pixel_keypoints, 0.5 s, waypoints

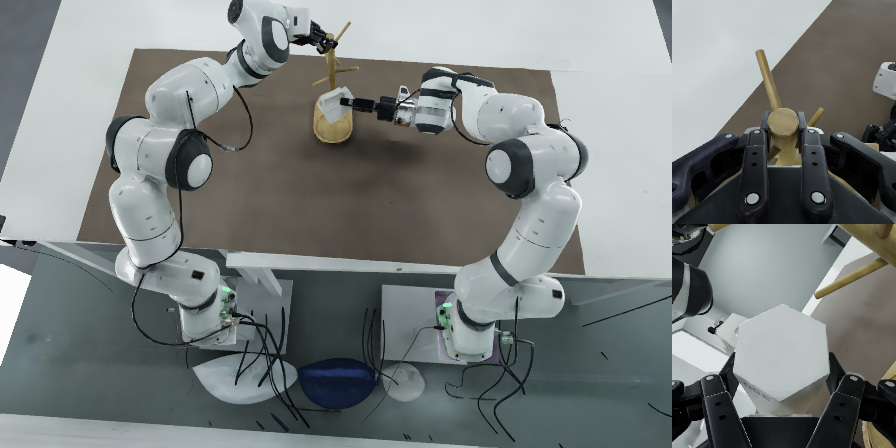R 21 -381 1234, -99 -15 2, 5 -20 98, 68. L -14 -551 1184, 66 -12 74, 48 83 -30, 26. Camera 1186, 1 -35 -94

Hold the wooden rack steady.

R546338481513307485510316456 L467213500497232503494224497
